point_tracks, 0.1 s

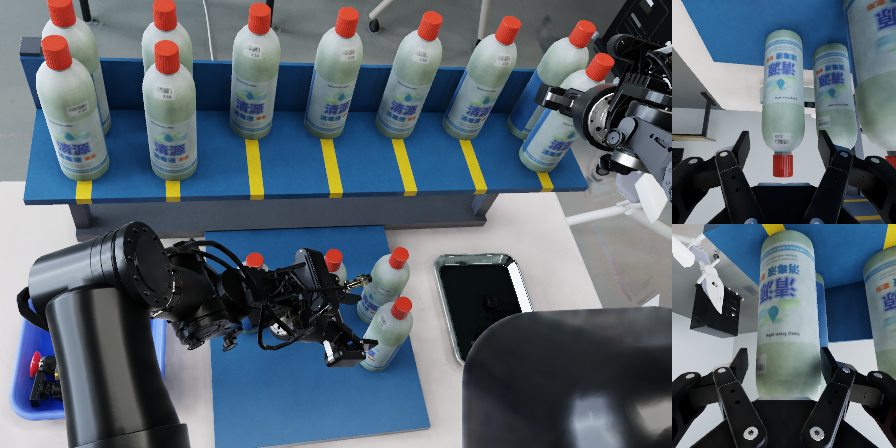R 338 -168 849, 10 -30 95, -95 -31 1, 73. L 41 147 907, 66 20 72, -29 -82 50, 72. Camera 994, 17 -55 -82
0: (605.0, 114.8, 0.735)
1: (609.7, 113.7, 0.848)
2: (546.3, 93.4, 0.849)
10: (307.5, 314.4, 0.821)
11: (353.9, 295.2, 0.930)
12: (373.2, 350.5, 0.884)

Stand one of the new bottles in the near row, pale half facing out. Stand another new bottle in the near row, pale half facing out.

0: (605.0, 114.7, 0.735)
1: (609.6, 113.7, 0.848)
2: (546.4, 93.4, 0.849)
10: (313.6, 314.8, 0.829)
11: (359.1, 295.4, 0.938)
12: (378.6, 350.7, 0.892)
